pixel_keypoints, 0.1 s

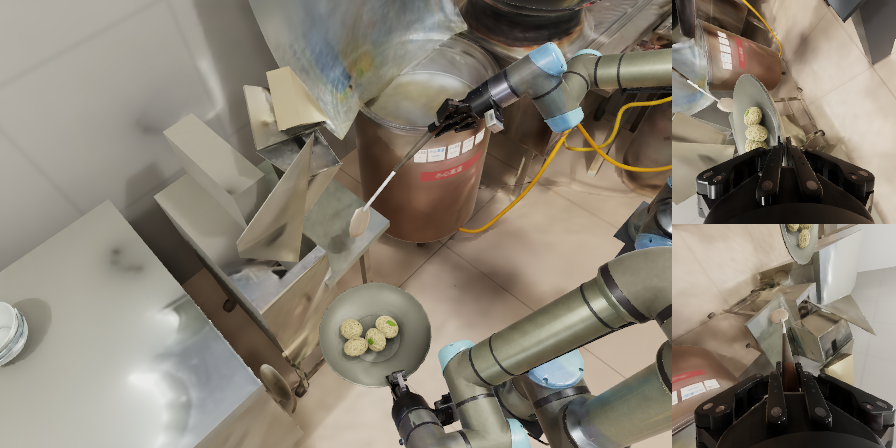R 258 -246 1196, -69 36 62, -71 -23 -66, 24. L 127 353 1036, -16 -16 97, 18 96 19, 7. Camera 1899, -12 -56 -82

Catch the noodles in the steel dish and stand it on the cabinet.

R640323500601361493597357507 L573778500557740499555728500
